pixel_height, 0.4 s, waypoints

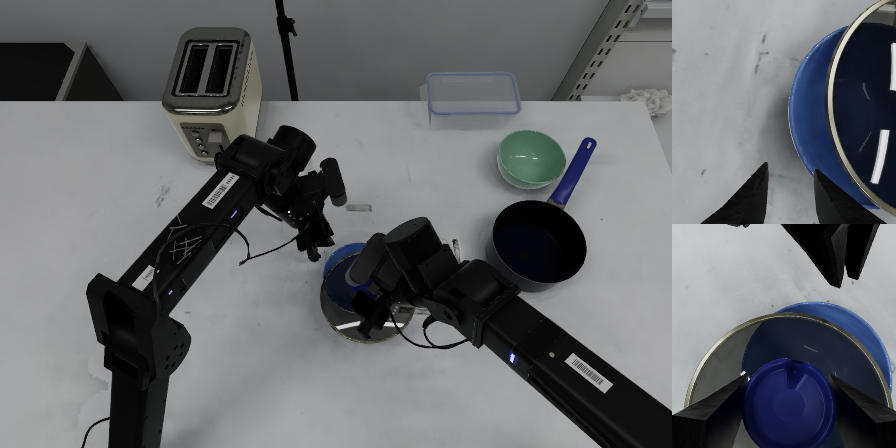R 26 677 230, -51 80 31, 55 2 84, 52. L -35 701 323, 46 88 -9, 19 -19 -96, 25. Camera 795, -3 89 45, 100 3 0

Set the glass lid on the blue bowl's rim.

R357260129503501501459 L303230116511481490516
